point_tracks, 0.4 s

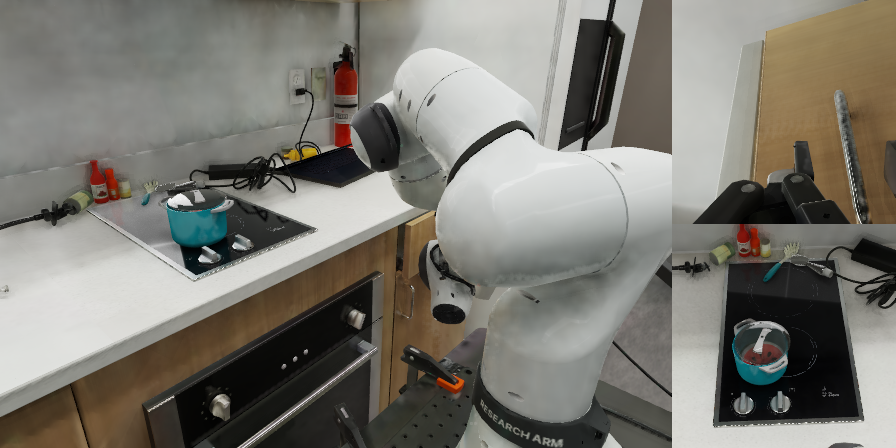R 352 27 1228, 33 -48 81, -21 80 56, 42. Camera 587, 0 -92 -39
0: (460.2, 257.8, 1.131)
1: (469.4, 224.9, 1.211)
2: (460.8, 242.7, 1.246)

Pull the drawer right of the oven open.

0: (459.9, 251.0, 1.167)
1: (468.7, 220.1, 1.248)
2: (460.6, 237.8, 1.282)
